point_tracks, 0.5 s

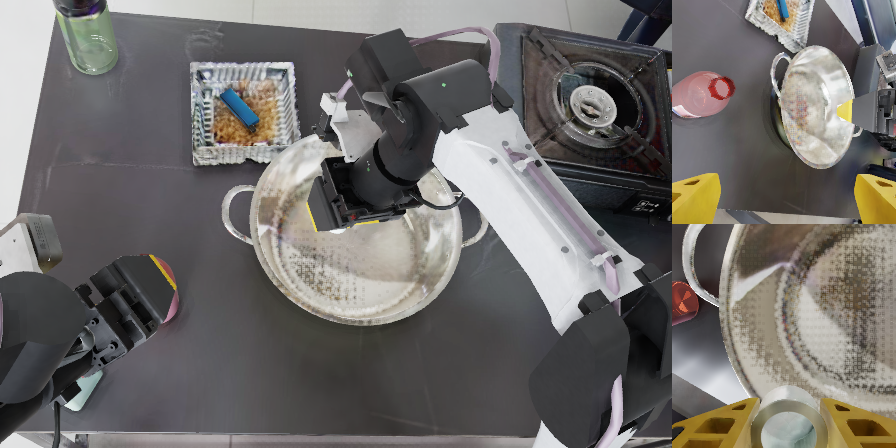R 2 -8 787, -45 41 79, 83 -13 54, 28. L -184 64 611, 29 -33 90, 77 -48 -42, 69. Camera 861, 14 -41 -90
0: (392.3, 165.9, 0.691)
1: (319.2, 219.9, 0.774)
2: (355.2, 214.4, 0.800)
10: (30.3, 367.5, 0.503)
11: (158.1, 274.1, 0.593)
12: (92.2, 318.9, 0.630)

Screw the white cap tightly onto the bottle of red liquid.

0: (437.7, 154.5, 0.632)
1: (324.8, 205.4, 0.682)
2: (352.8, 215.9, 0.712)
10: (59.9, 383.5, 0.525)
11: (195.9, 285.2, 0.582)
12: (138.8, 291.7, 0.634)
